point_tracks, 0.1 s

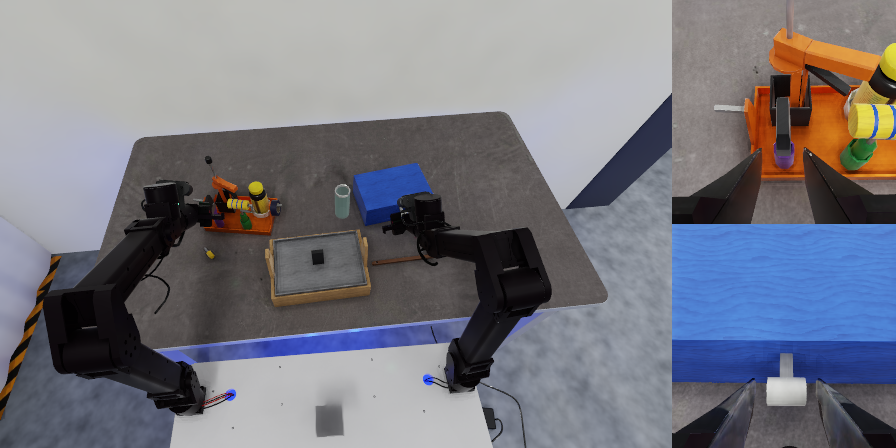R 192 -24 1002, -19 -26 95, 97 -21 13, 40. L -350 -39 916, 6 -25 97, 100 7 -5, 26. Camera 881, -1 -55 -83
0: (420.7, 227.1, 0.889)
1: (393.4, 217.9, 0.998)
2: (413.1, 213.5, 1.006)
10: (179.6, 220.1, 0.800)
11: (210.9, 209.8, 0.915)
12: (193.5, 208.6, 0.917)

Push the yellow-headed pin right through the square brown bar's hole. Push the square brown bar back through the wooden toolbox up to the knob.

0: (422.7, 227.7, 0.877)
1: (394.9, 218.5, 0.986)
2: (414.7, 214.1, 0.994)
10: (182.6, 224.3, 0.801)
11: (211.9, 212.9, 0.917)
12: (193.8, 212.6, 0.918)
